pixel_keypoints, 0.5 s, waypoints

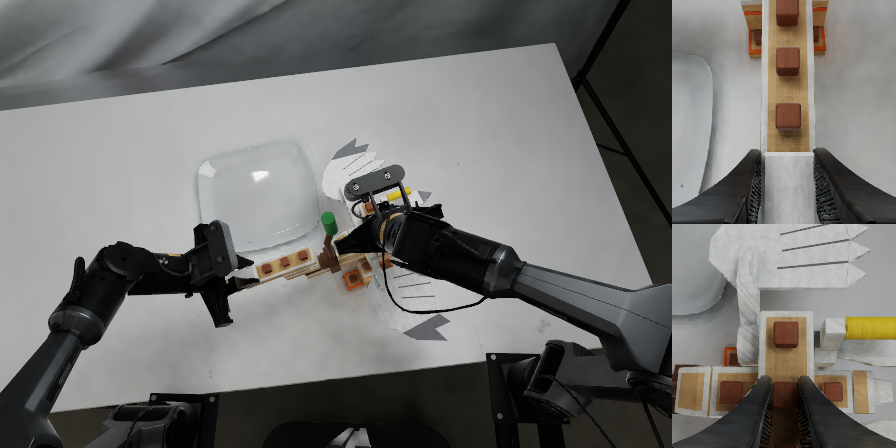R 68 0 722, -12 -10 99, 94 -33 8, 13. L -145 82 737, 62 9 78, 31 89 -35, 26. Camera 840, -6 -40 -92

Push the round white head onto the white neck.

R563515496526510496560493498 L332567456404595458396544466
